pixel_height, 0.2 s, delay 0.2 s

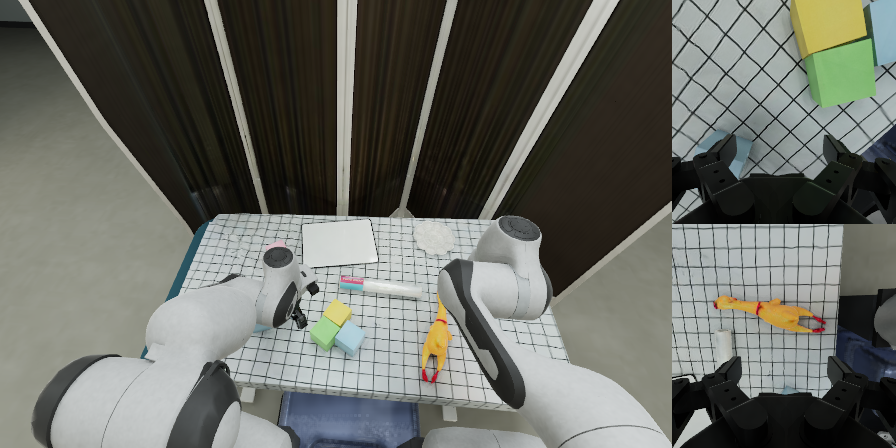R 321 773 354, -1 100 1, -10 1 -99, 85. L -135 958 406, 0 100 0, 61 0 -80, 85. Camera 1094, 0 78 62, 100 0 0

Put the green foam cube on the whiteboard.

L319329120500471499499
